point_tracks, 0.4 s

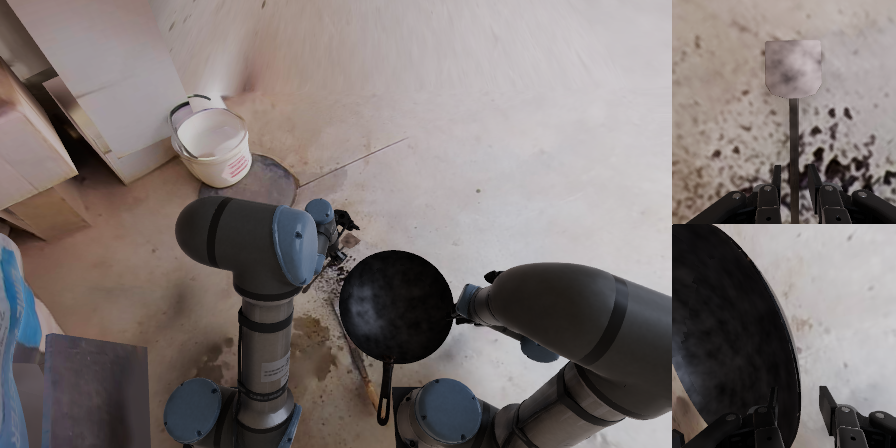R 335 267 1079, -57 35 74, 80 45 40, 40. L -16 111 1267, 10 47 88, 77 52 -36, 26. Camera 1144, -2 -56 -83
0: (491.4, 310.2, 0.991)
1: (447.1, 314.4, 1.067)
2: (461.3, 321.7, 1.092)
10: (327.1, 242.0, 1.162)
11: (336.6, 261.3, 1.259)
12: (326.0, 253.6, 1.276)

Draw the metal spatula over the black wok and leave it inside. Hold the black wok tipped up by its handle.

0: (488.2, 310.8, 0.998)
1: (444.5, 314.9, 1.074)
2: (458.6, 322.3, 1.098)
10: (327.1, 242.9, 1.167)
11: (336.6, 262.2, 1.264)
12: (326.0, 254.4, 1.280)
